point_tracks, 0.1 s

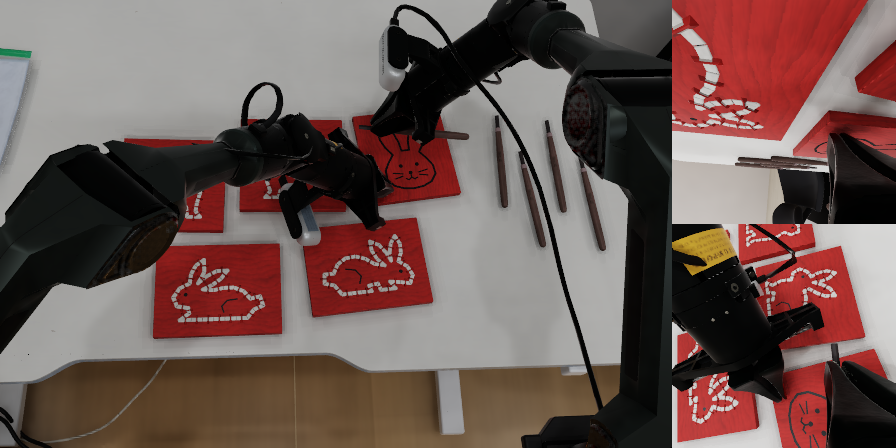R 60 -132 886, -65 41 63, 4 -82 57, 7. L 63 -48 918, 55 15 82, -34 -86 38, 0. Camera 851, 9 -37 -92
0: (450.6, 73.2, 0.810)
1: (381.5, 131.5, 0.879)
2: (381.4, 116.3, 0.894)
10: (333.8, 170.3, 0.819)
11: (379.8, 183.1, 0.921)
12: (385.1, 195.4, 0.914)

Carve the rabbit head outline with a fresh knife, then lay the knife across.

0: (446.6, 83.6, 0.832)
1: (381.3, 139.5, 0.903)
2: (380.1, 128.0, 0.914)
10: (332.7, 171.5, 0.821)
11: (377.7, 184.9, 0.924)
12: (383.0, 197.1, 0.917)
